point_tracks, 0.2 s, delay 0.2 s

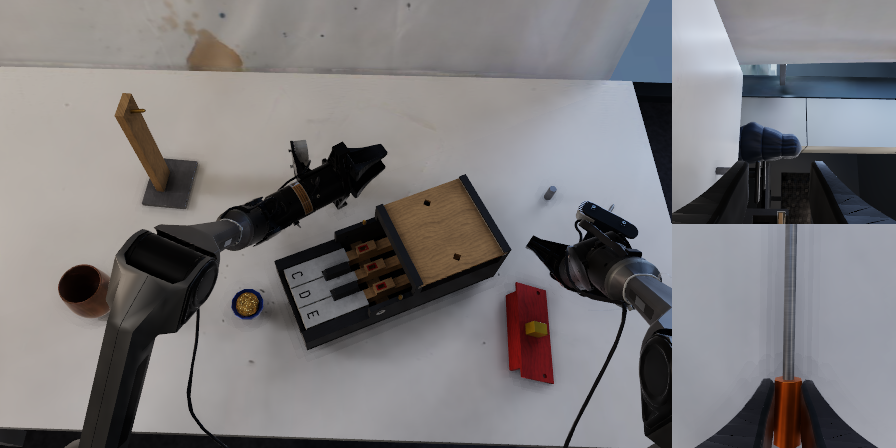R 381 82 893, 24 17 95, 80 53 -30, 14. L 66 -107 907, 86 -46 24, 0 -46 -89, 33. Camera 875, 0 -46 -89
0: (585.5, 267.0, 0.778)
1: (561.8, 268.6, 0.898)
2: (581.0, 280.1, 0.888)
10: (312.9, 191.6, 0.878)
11: (377.1, 149.8, 0.884)
12: (374.9, 168.0, 0.931)

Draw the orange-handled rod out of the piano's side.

0: (590.6, 261.3, 0.794)
1: (571.4, 265.0, 0.912)
2: (582.3, 272.2, 0.906)
10: (312.9, 191.6, 0.878)
11: (377.0, 149.9, 0.884)
12: (374.9, 167.8, 0.930)
